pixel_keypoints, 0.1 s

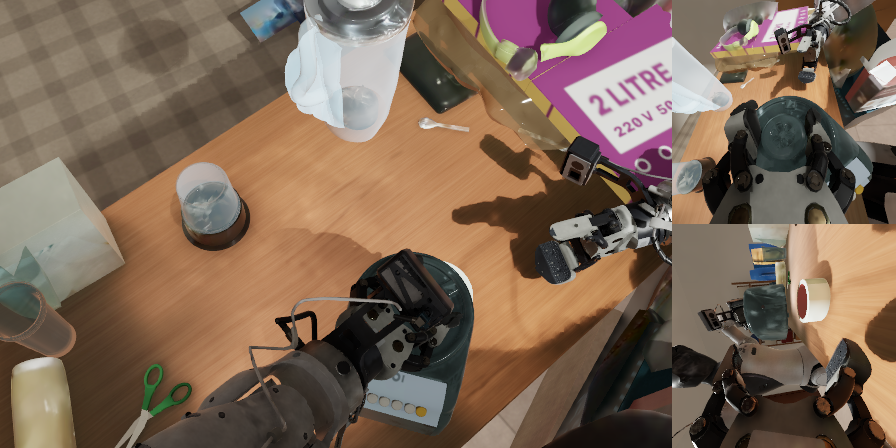R 261 37 806, -96 29 4, 15 39 91, 119. L 100 74 683, 68 -44 59, 63 77 -15, 60. Camera 847, 0 -43 -90

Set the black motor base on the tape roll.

R794503500711512497696571502 L550683512619595523593559511
